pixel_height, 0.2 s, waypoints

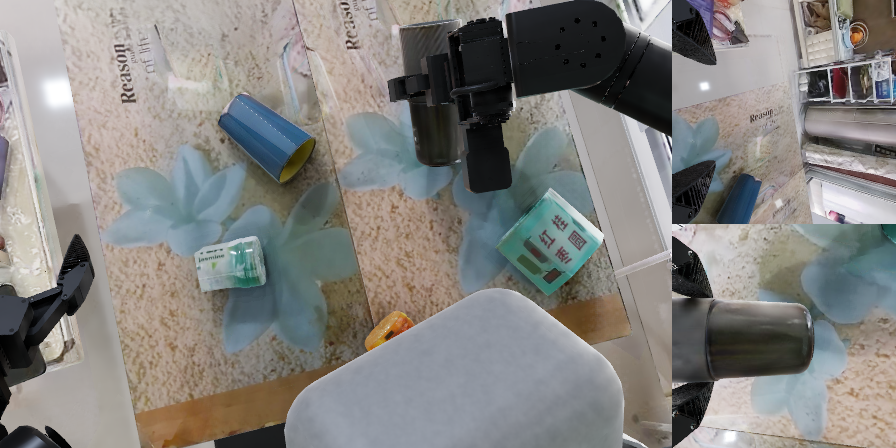R 127 1018 366, -10 96 27, -98 -5 -18, 75. L -325 876 153, 5 57 82, 100 -2 -5, 92. Camera 1103, 0 98 18, 100 0 0

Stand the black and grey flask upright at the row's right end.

R483056116548480523459
